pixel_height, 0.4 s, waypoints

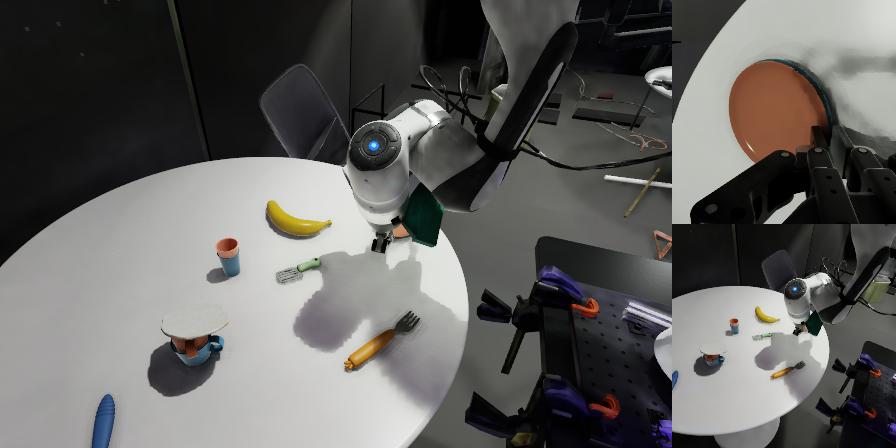R 110 516 641, 18 85 50, -28 53 -80, 13. Camera 533, 0 60 80, 100 0 0

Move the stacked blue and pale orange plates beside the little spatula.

R389235017500499500488
